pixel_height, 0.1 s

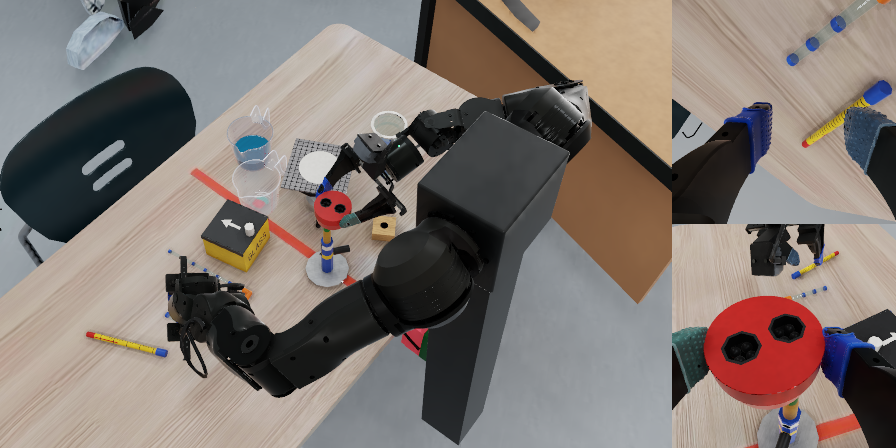R 3 983 699, -78 34 -53, -57 0 82, 62. L -267 1126 577, -40 87 29, 9 35 -93, 42. Camera 1206, 1 83 56, 100 -1 0

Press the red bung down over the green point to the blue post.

R334204225500502501460 L169324075490512510501
